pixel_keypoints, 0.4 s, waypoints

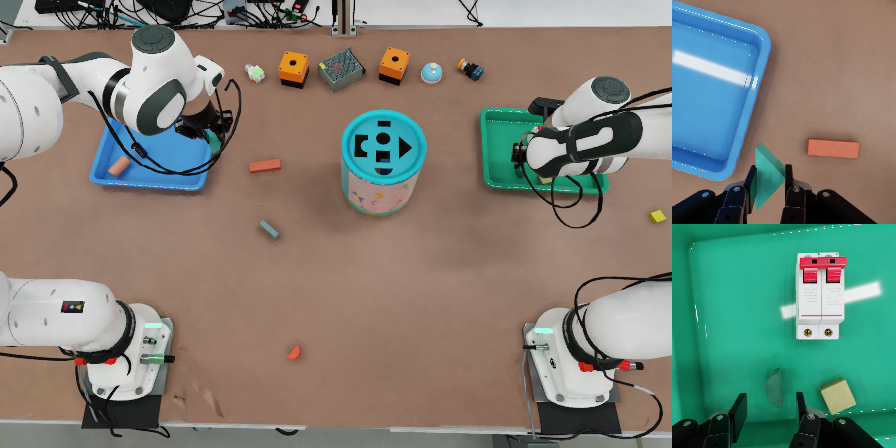R 515 -158 1085, 2 26 97, 99 16 -6, 47. L -306 -216 1004, 0 26 97, 98 -20 5, 27. Camera 1024, -2 -36 -93

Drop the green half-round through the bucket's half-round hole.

R706386521672412519699418518 L388326457406366461398367463
